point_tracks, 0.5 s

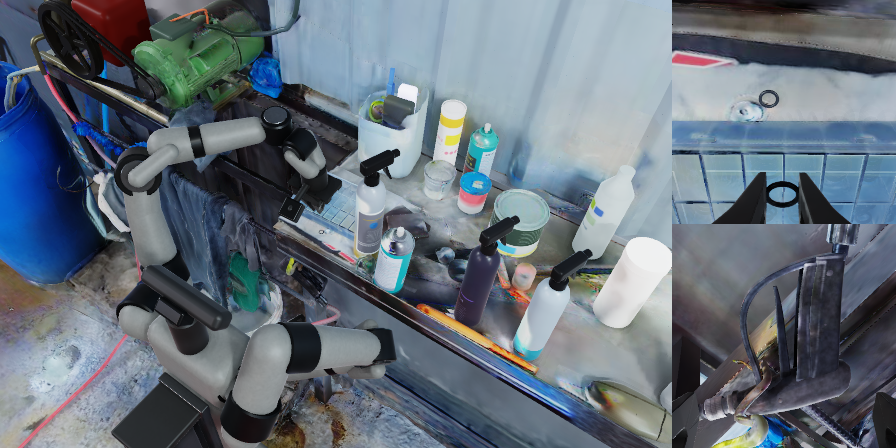R -117 259 1537, 41 -55 73, -67 36 65, 75. L -41 -38 1324, 5 58 81, -85 -41 34, 13. Camera 1053, 0 -66 -75
0: (269.2, 354.7, 1.450)
1: (303.3, 317.8, 1.507)
2: (280.7, 326.8, 1.568)
10: (313.7, 172.7, 1.227)
11: (311.7, 204.5, 1.330)
12: (323.9, 210.3, 1.318)

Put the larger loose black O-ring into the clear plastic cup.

0: (269.3, 354.7, 1.450)
1: (303.3, 317.7, 1.506)
2: (280.7, 326.8, 1.569)
10: (299.3, 155.1, 1.233)
11: (304.2, 190.6, 1.331)
12: (315.0, 193.1, 1.322)
